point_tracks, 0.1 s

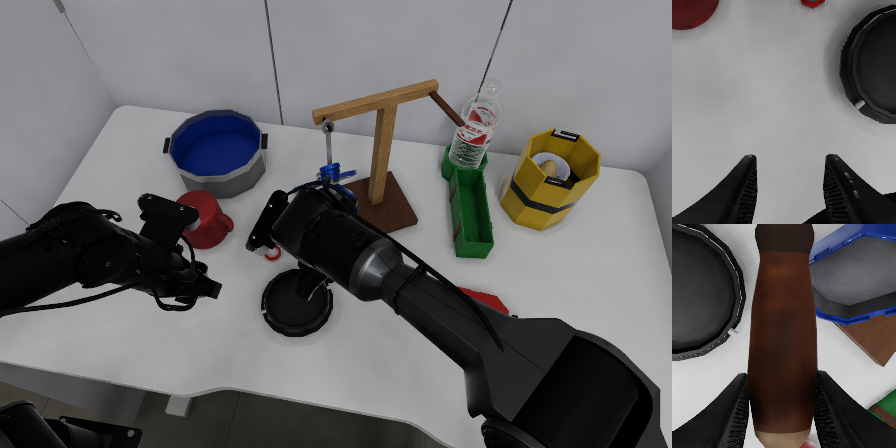R -7 43 632, 8 19 98, 45 -89 13, 32. L -204 84 607, 14 31 94, 94 25 -22, 35. Camera 716, 0 -53 -85
0: (321.7, 240.8, 0.514)
1: (323.1, 268.9, 0.628)
2: (339.0, 237.1, 0.635)
10: (144.8, 264.6, 0.494)
11: (208.7, 288.8, 0.601)
12: (175.3, 277.9, 0.613)

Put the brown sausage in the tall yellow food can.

0: (370.0, 224.3, 0.510)
1: (375.7, 251.5, 0.625)
2: (383.4, 220.4, 0.629)
10: (208.6, 242.8, 0.538)
11: (250.5, 280.6, 0.640)
12: (218.8, 269.1, 0.651)
